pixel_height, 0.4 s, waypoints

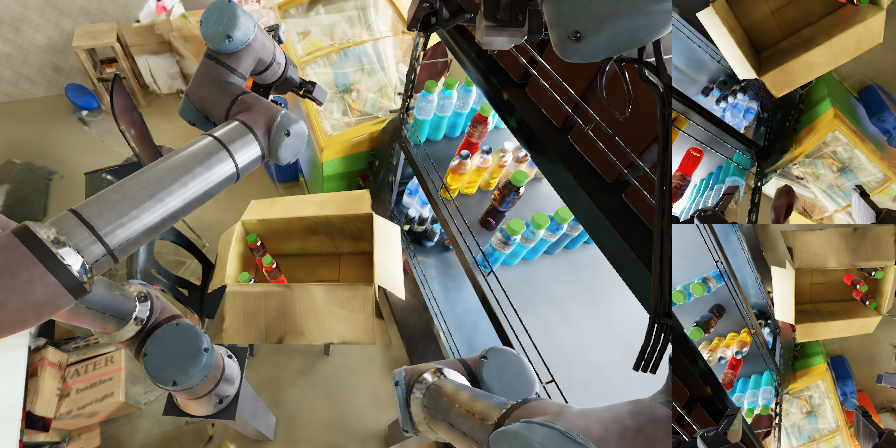R 175 278 497, 6 86 50, -100 2 8, 87. L -59 530 720, 33 78 53, -87 3 49, 88. Camera 932, 2 82 57, 100 -3 0

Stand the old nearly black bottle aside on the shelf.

R457045654 L388109356512534490500
